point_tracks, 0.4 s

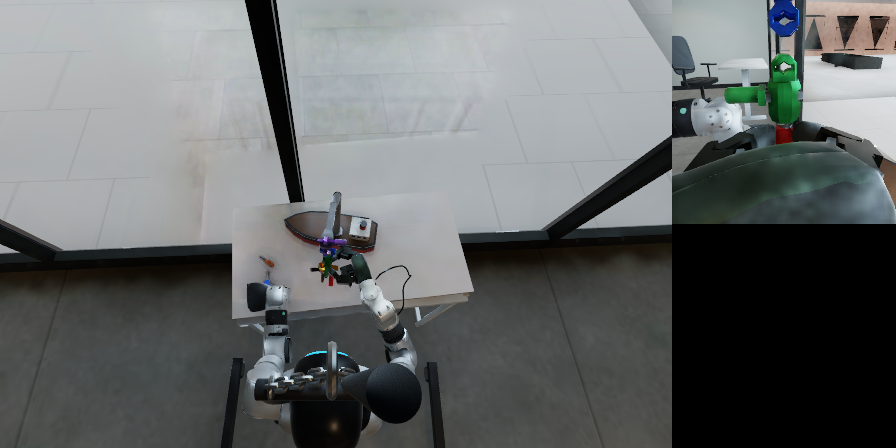R -20 114 941, -99 -11 4, 12 -90 43, 12, tips -28 77 130, -23 91 128, -57 44 58. L -225 206 1106, 10 -15 98, -99 -10 8, 16, tips 21 67 120, 22 87 125, 50 34 46. Camera 1100, 1 -42 -91
0: (371.7, 270.0, 0.936)
1: (328.0, 270.5, 0.934)
2: (329.5, 259.5, 0.947)
3: (-0.028, 0.077, 0.130)
4: (-0.023, 0.091, 0.128)
5: (-0.057, 0.044, 0.058)
10: (255.0, 300.4, 0.988)
11: (261.9, 286.2, 1.107)
12: (272.6, 287.5, 1.104)
13: (0.021, 0.067, 0.120)
14: (0.022, 0.087, 0.125)
15: (0.050, 0.034, 0.046)

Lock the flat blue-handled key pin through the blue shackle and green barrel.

0: (371.7, 270.0, 0.936)
1: (328.3, 268.4, 0.936)
2: (329.3, 261.6, 0.945)
10: (255.1, 300.0, 0.986)
11: (264.4, 286.1, 1.105)
12: (270.4, 286.8, 1.103)
13: (0.022, 0.067, 0.120)
14: (0.022, 0.088, 0.125)
